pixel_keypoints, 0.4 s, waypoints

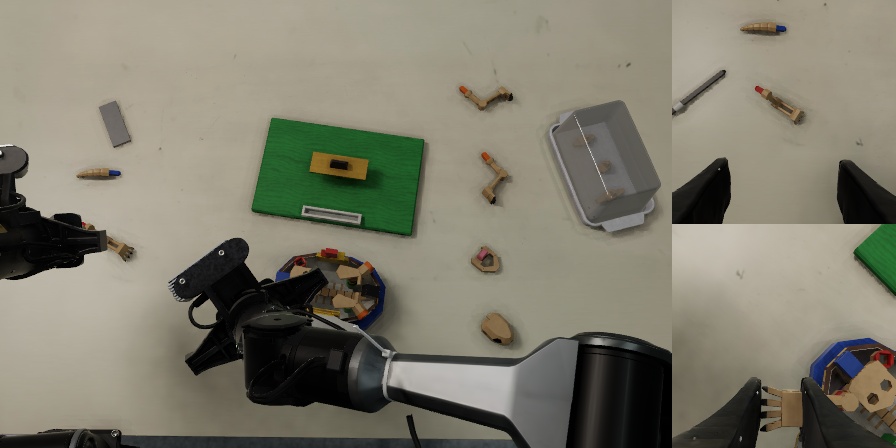R -98 92 763, -23 -7 97, 81 -56 15, 23. L -302 13 709, 1 -6 100, 100 -4 -1, 57. Camera 865, -1 -33 -94

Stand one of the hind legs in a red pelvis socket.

R428659503405635505430611502 L158533504250514504182517503
